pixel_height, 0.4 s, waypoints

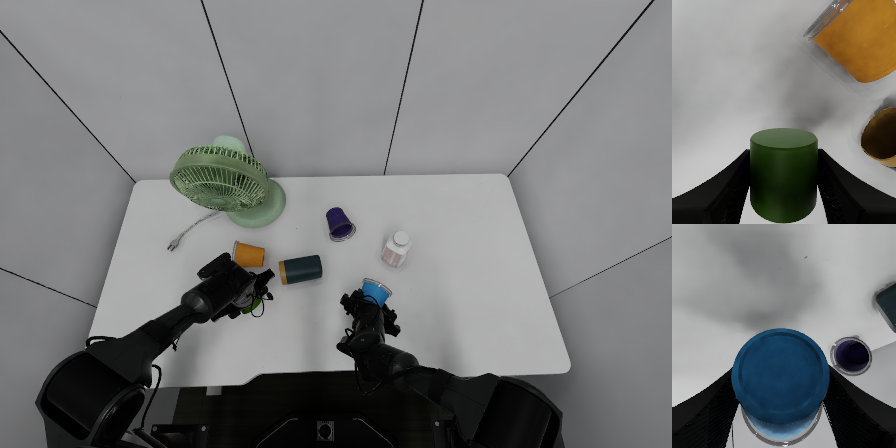R 94 801 220, 12 75 65, -85 -26 45, 61. L -204 808 226, -11 99 11, 75 1 66, 51. Camera 885, 1 88 47, 100 -2 0

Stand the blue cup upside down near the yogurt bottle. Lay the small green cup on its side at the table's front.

R391296091496531551498 L271306085499548499499
